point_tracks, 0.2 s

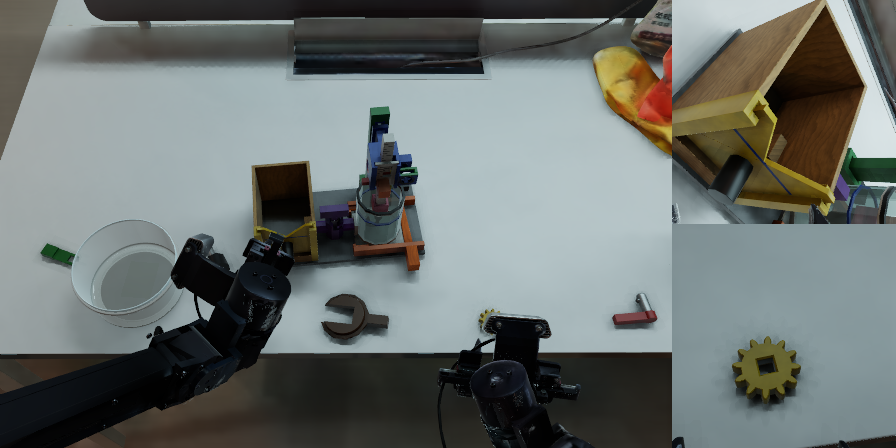R 225 174 824, 12 -38 92, 99 12 -8, 55. L -99 50 815, 5 -46 89, 44 -79 -43, 46. Camera 852, 0 -51 -86
0: (512.4, 408.5, 0.714)
1: (471.9, 346.8, 0.827)
2: (526.7, 354.3, 0.821)
10: (247.2, 312.3, 0.709)
11: (272.9, 241.7, 0.801)
12: (254.2, 278.4, 0.829)

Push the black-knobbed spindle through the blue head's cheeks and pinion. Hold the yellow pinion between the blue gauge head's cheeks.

0: (512.2, 408.1, 0.715)
1: (471.8, 346.9, 0.829)
2: (527.2, 354.5, 0.822)
10: (243.4, 311.6, 0.716)
11: (267.2, 247.5, 0.815)
12: (240.3, 281.4, 0.836)
